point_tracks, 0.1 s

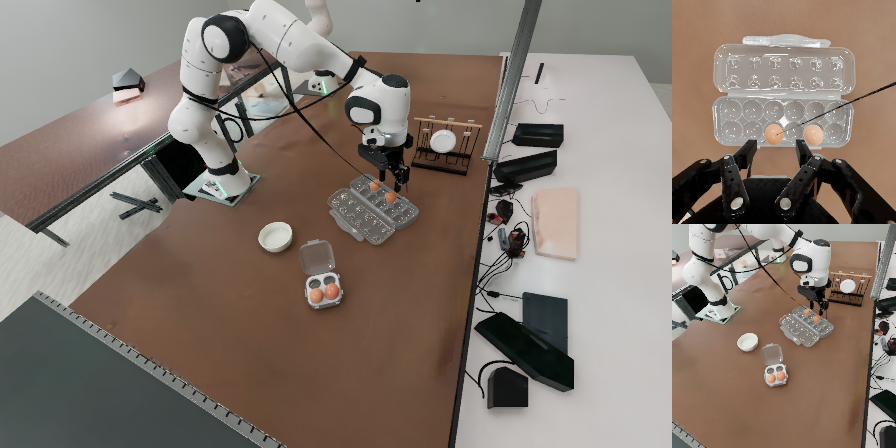R 195 -143 969, 11 63 77, -61 -57 55, 62. Camera 752, -11 -65 -76
0: (391.3, 157.7, 0.876)
1: (398.0, 190.4, 0.946)
2: (381.7, 179.3, 0.991)

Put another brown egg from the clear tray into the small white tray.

0: (393.0, 159.6, 0.876)
1: (399.3, 192.8, 0.944)
2: (383.2, 181.6, 0.991)
